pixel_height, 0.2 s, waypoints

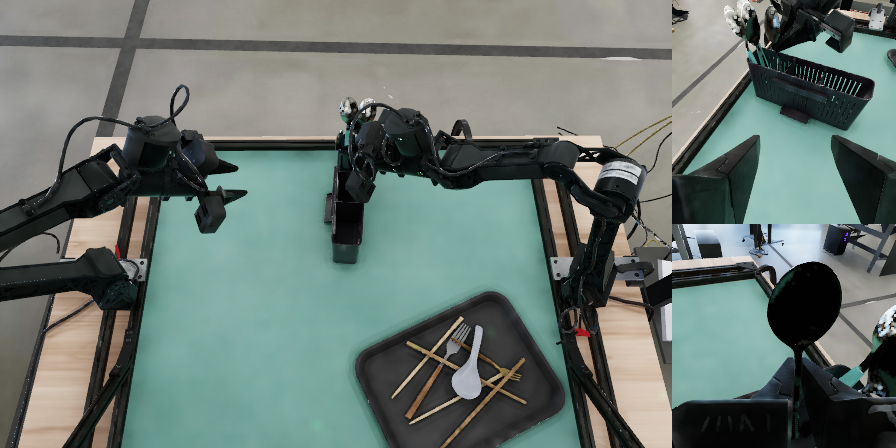R 15 858 558, -78 45 42, 43 -10 90, 5. L -187 795 453, 75 58 31, 38 -1 -92, 50. Camera 1016, -1 91 42, 100 1 0

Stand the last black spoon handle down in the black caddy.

R347155144500500500495 L236182221500500500501
